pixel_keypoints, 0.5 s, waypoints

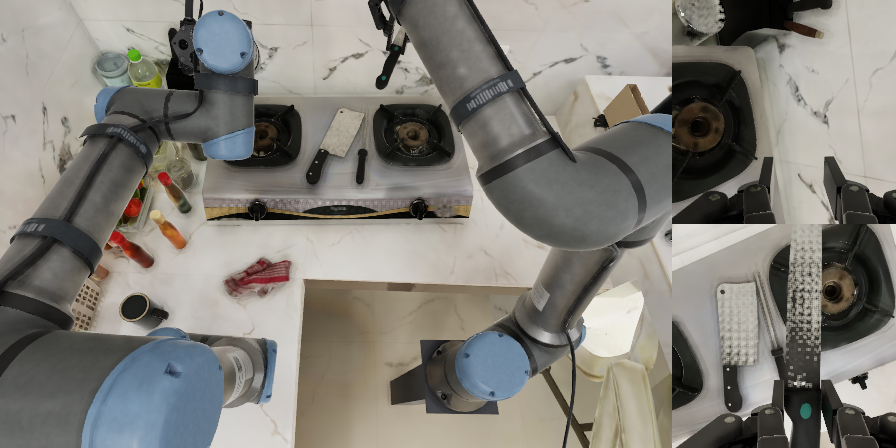R 125 -368 766, -2 45 89, 94 32 -14, 27. L -188 -332 773, -14 -31 94, 15 -95 -29, 36. Camera 941, 2 -46 -89

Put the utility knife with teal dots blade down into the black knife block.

R556148504543232501552236505 L440294399467266400442295408
